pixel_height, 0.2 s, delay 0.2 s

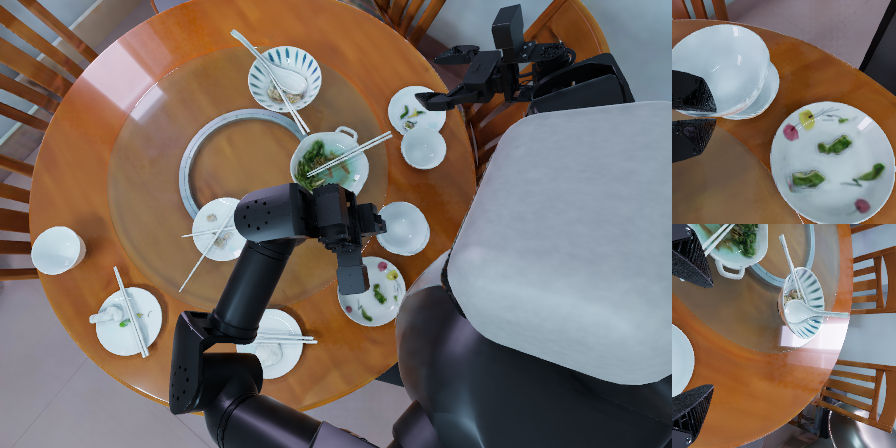R 193 636 452, -70 59 40, 48 -2 87, 92. L 92 711 118, 39 92 4, -92 39 -9, 5. Camera 855, 0 98 18, 100 0 0

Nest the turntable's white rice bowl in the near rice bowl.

L387229116500506497495
